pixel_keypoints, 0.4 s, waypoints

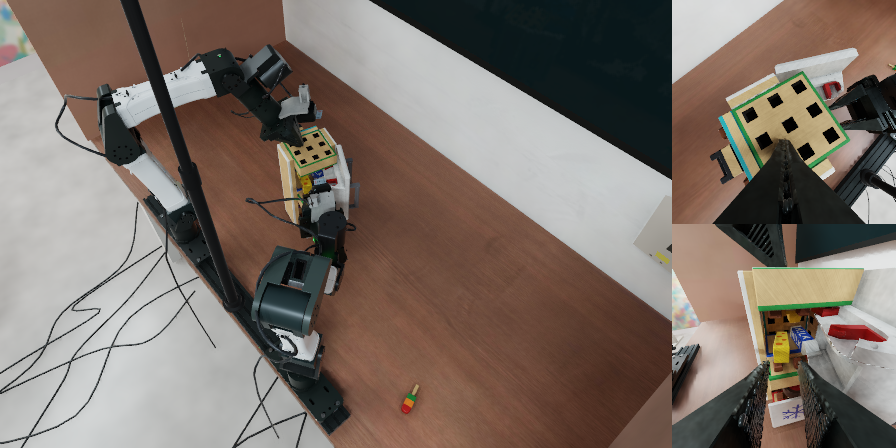R -54 -62 1132, -26 -72 65, 97 -20 17, 29. L -87 -193 1107, 56 51 65, -6 81 -59, 0. Camera 1070, 0 -59 -81

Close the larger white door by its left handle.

R492528489470475491486470490 L432336519461394522461385522
